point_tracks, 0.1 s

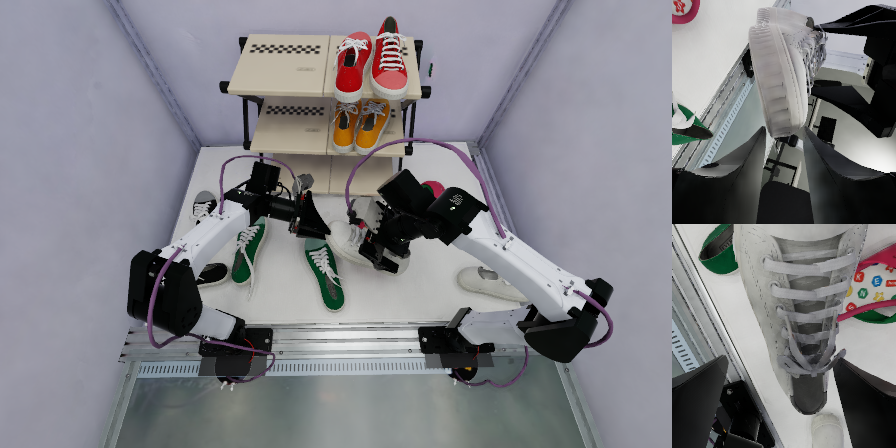R 110 64 685, -47 31 83, 33 -81 49, 87. L -29 20 716, 95 23 23, 31 -41 -86, 29. Camera 849, -1 -50 -86
0: (416.1, 237.0, 0.585)
1: (375.5, 269.8, 0.658)
2: (386.6, 232.2, 0.711)
10: (277.9, 221.3, 0.688)
11: (327.5, 228.1, 0.695)
12: (322.2, 235.6, 0.737)

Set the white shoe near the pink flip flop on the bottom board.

0: (429.9, 231.2, 0.553)
1: (385.5, 266.9, 0.624)
2: (396.5, 227.8, 0.678)
10: (277.9, 221.3, 0.688)
11: (325.9, 230.4, 0.707)
12: (323.7, 233.5, 0.725)
